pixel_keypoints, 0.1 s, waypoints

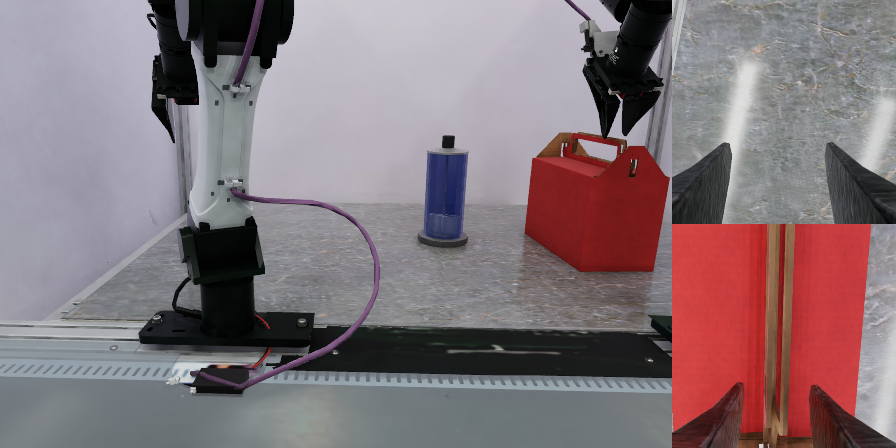R 463 -162 844, 5 63 78, 100 -9 1, 31. L -236 -148 809, -14 58 80, 98 -5 21, 44. Camera 300, 0 -96 -26

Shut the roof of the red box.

R813259500764354498791353500 L346270501373362500335362502
